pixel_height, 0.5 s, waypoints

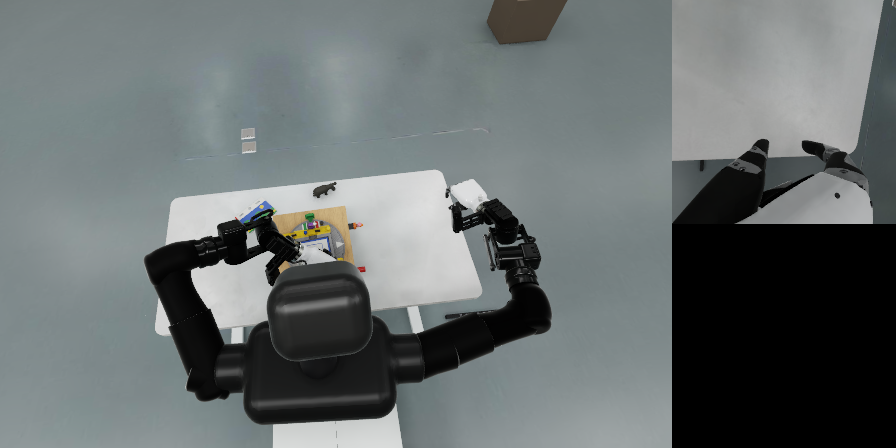R 362 978 628, -25 93 26, -23 -32 92, 31, tips -3 141 199, -2 174 211, -20 118 166, -41 123 160, -62 131 156. L -69 1001 402, -1 95 31, 78 20 -59, 6, tips 14 125 199, 15 154 214, 27 115 170, 49 119 164, 70 124 158. Camera 1151, -1 87 49, 100 1 0

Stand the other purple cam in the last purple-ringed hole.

R448203174500500500499t500501500i500500500m500500500 L317272132511515517494t500500500i500500500r500500500
